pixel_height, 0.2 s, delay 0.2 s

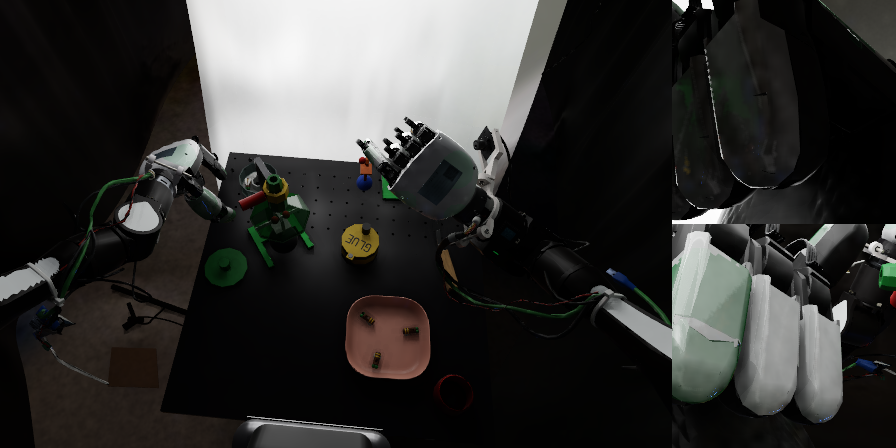R 65 503 405, -75 53 40, 56 83 -5, 30, tips 38 100 70, 40 45 75, 24 75 5, 40 72 -8, 55 71 -20. L -194 678 457, 70 69 20, -26 -1 97, 68, tips 15 -119 83, 15 -26 86, 14 -73 18, 31 -74 7, 48 -74 -3. Camera 740, 1 86 51, 100 -1 0

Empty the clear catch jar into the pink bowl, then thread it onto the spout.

R379156237500500500506t500499500i500501500 L232181057499502501524t498493500i499506500
